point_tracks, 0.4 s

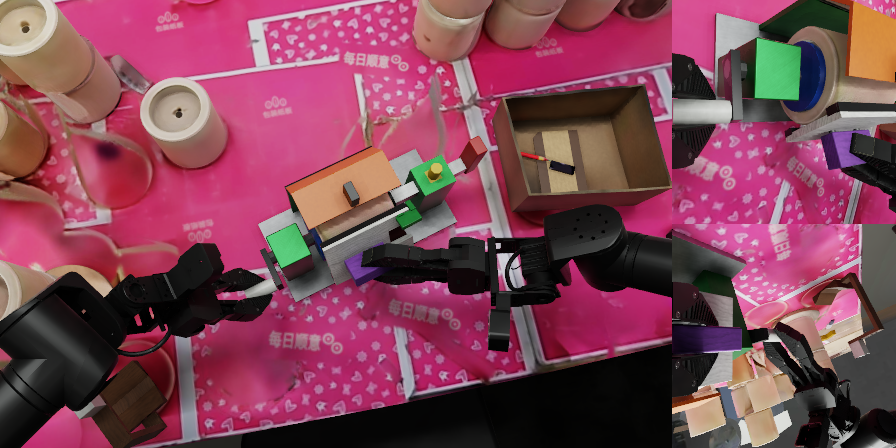R 55 63 871, -97 -1 24, -19 -59 -79, 24. L -125 110 891, 55 0 84, 45 84 -29, 23. Camera 1021, 0 -25 -97
0: (448.6, 266.2, 0.842)
1: (373.0, 271.5, 0.888)
2: (369.1, 256.7, 0.854)
10: (202.9, 300.7, 0.791)
11: (264.0, 303.9, 0.885)
12: (253.3, 280.7, 0.898)

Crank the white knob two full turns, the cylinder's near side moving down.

0: (448.6, 266.2, 0.842)
1: (372.0, 267.5, 0.879)
2: (370.2, 260.8, 0.863)
10: (206.8, 296.0, 0.838)
11: (261.7, 294.3, 0.936)
12: (256.9, 284.0, 0.942)
